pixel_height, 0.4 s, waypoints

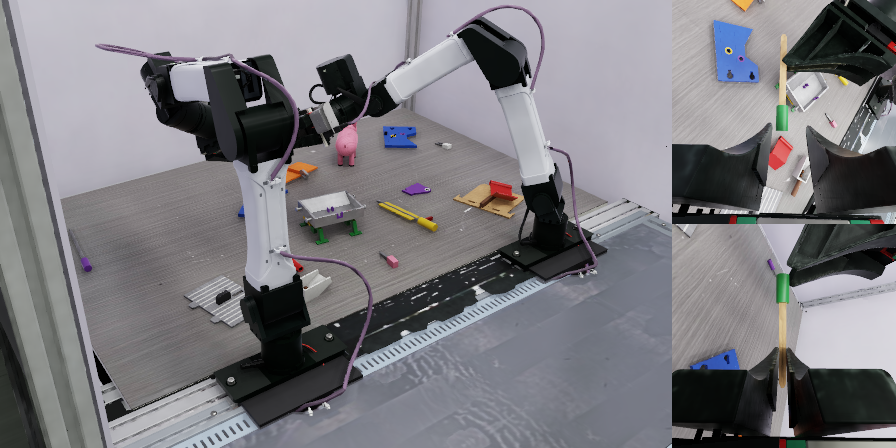R -127 567 1277, -81 24 -53, -42 -87 25, 7. L -168 544 1202, 48 53 70, 84 -49 -21, 38. Camera 745, 0 50 86, 100 0 0

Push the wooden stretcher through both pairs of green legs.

R270147178500500500493 L244154196501500501501
